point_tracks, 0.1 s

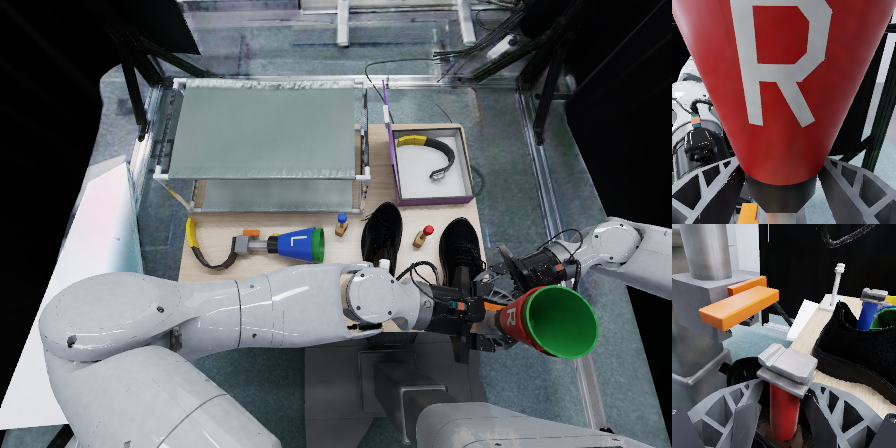R 305 153 658, -87 45 20, -39 -88 28, 31. L 291 162 511, 97 20 14, -15 94 -32, 45. Camera 792, 0 -32 -95
0: (534.9, 272.2, 0.633)
1: (484.8, 306.9, 0.651)
2: (472.5, 284.5, 0.665)
10: (445.2, 309.9, 0.494)
11: (512.3, 342.1, 0.501)
12: (510.9, 301.6, 0.521)

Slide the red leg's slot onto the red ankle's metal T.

0: (534.8, 272.2, 0.633)
1: (483.9, 305.6, 0.652)
2: (473.1, 285.8, 0.664)
10: (445.5, 310.1, 0.493)
11: (512.1, 327.9, 0.508)
12: (511.6, 315.4, 0.514)
